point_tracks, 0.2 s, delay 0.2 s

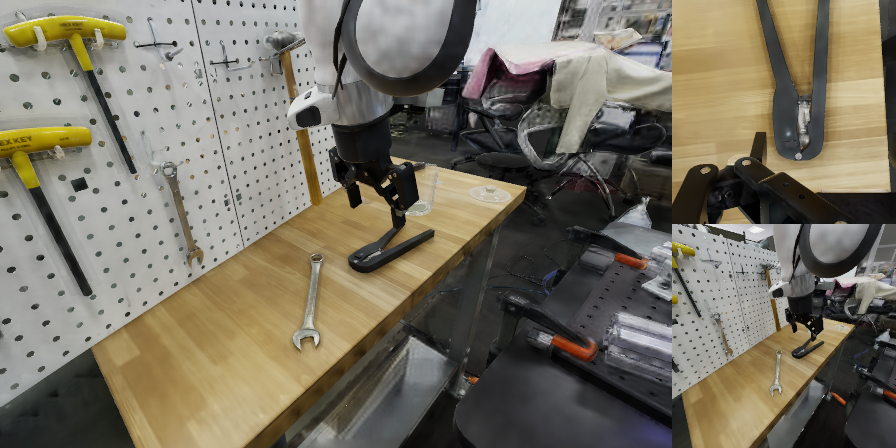R 64 -15 515, 23 75 62, 65 36 -67, 88. Camera 338, -3 -87 -49
0: (363.3, 146.5, 0.441)
1: (353.4, 203.5, 0.552)
2: (403.0, 226.6, 0.479)

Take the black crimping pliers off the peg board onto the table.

0: (362.7, 146.1, 0.441)
1: (352.8, 203.3, 0.551)
2: (402.2, 226.3, 0.479)
